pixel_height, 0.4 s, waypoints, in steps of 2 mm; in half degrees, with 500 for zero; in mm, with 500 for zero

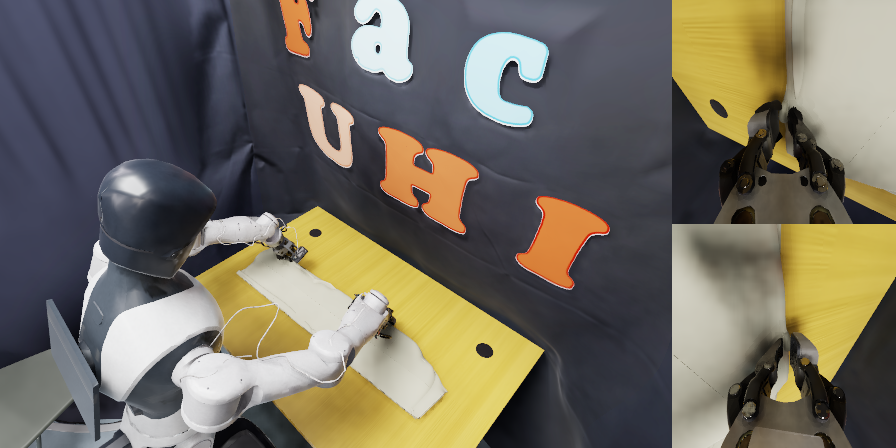R 178 1236 909, 28 86 42, 60 -50 62, 9. L -199 1236 1249, 35 91 23, -62 41 -66, 8. Camera 1264, 0 64 77, 100 1 0

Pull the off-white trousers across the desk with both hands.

R388315035497500503491 L292251034497500503492
